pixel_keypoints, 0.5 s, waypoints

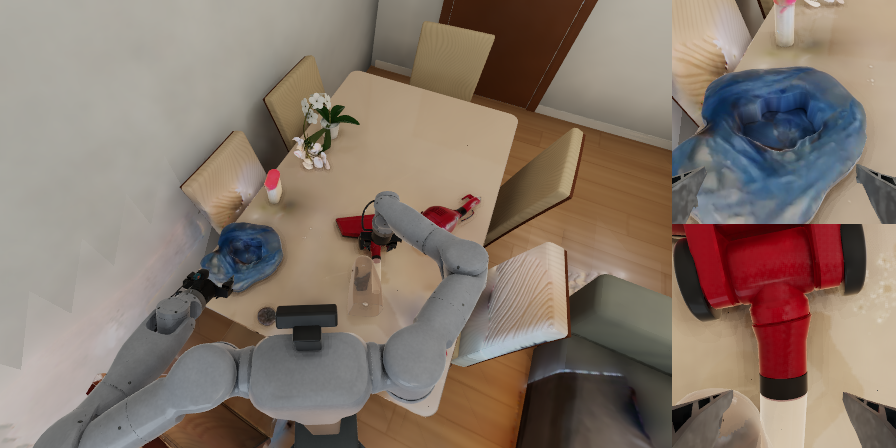R 154 93 1307, 1 55 84, 100 5 -4, 58. L -369 165 1151, 17 -34 93, 98 19 -11, 83. Camera 1236, 0 -54 -84

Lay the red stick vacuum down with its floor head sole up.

R543525540531548537549550538
